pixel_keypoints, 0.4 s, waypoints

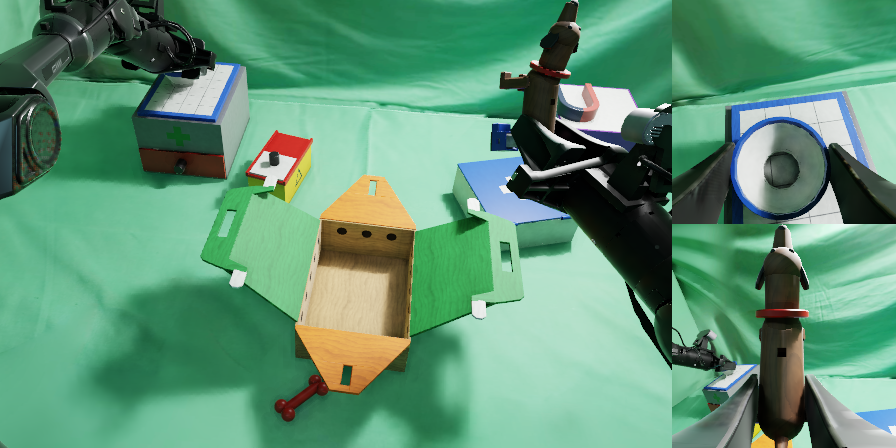R 190 -84 544, -37 -71 60, 87 -3 49, 30. L -230 -238 868, 17 -5 98, 97 19 -16, 64. Camera 575, 4 -72 -69

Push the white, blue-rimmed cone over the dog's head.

R783466503685359543703355509 L304187453360229463332223456
